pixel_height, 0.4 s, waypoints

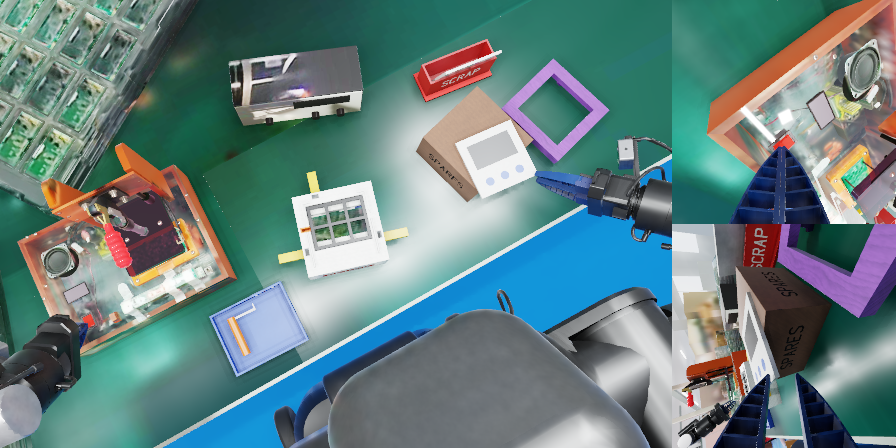R 378 977 240, -81 44 38, 40 90 -18, 25. L -433 957 -26, 1 91 42, 3 -42 91, 0. Camera 1071, 0 99 16, 100 0 0

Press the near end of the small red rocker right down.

R543180095500500500501 L087328107500500500500
